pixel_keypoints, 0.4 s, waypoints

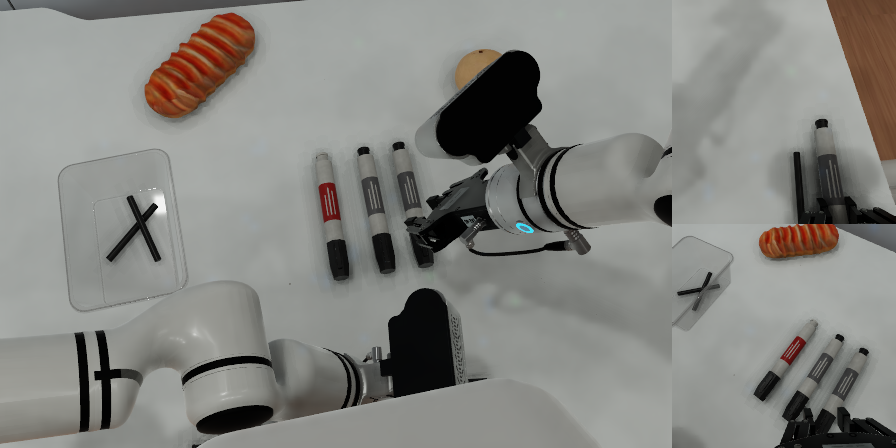R 87 -8 722, -38 8 92, 69 -64 34, 27. L 97 184 744, 50 29 82, 6 93 -36, 18. Camera 774, 0 -37 -93

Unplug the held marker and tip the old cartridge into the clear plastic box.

R656455481571529480594464484 L519748474580785482579752473
